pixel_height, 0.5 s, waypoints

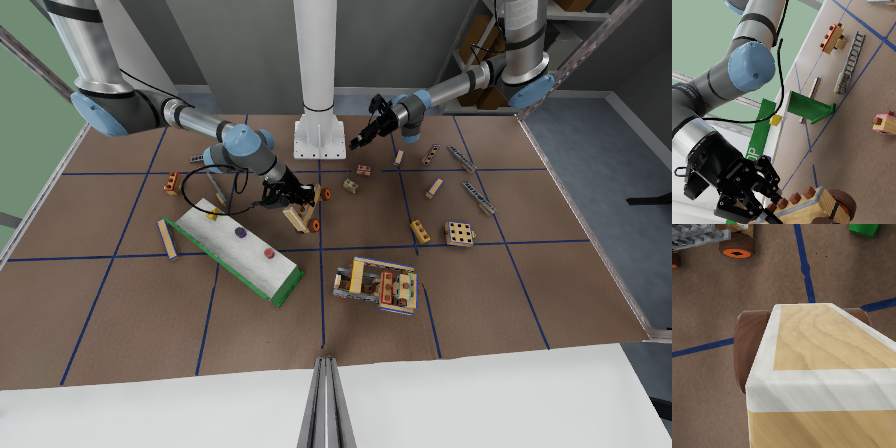R -70 640 371, 47 88 -5, -88 47 10, 32. L 90 561 583, -83 24 -51, 0 91 42, 41. Camera 809, 4 91 42, 100 -5 0

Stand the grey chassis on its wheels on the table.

R306216130534533531468 L353145248500500500501
